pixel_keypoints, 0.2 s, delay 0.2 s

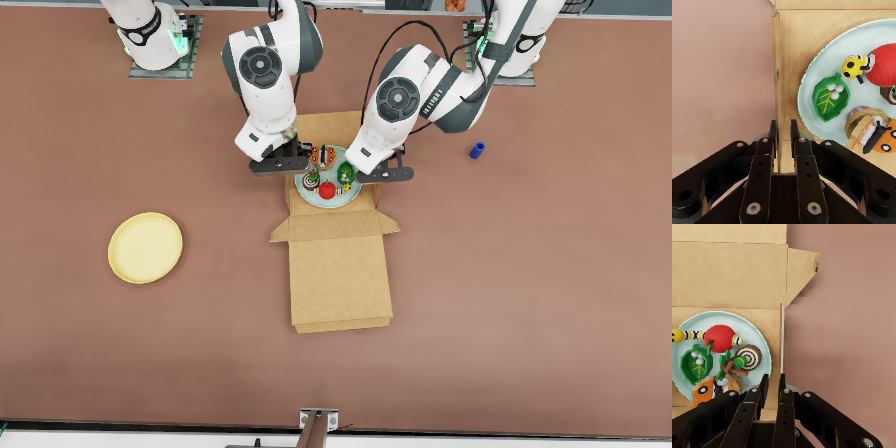R -120 -143 929, 0 32 95, -100 8 -3, 18. L 92 -161 936, -2 11 99, -100 7 -3, 17. Camera 927, 0 -32 -95

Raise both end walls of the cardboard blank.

R443377501454414500446415501 L544357468529385472548387470
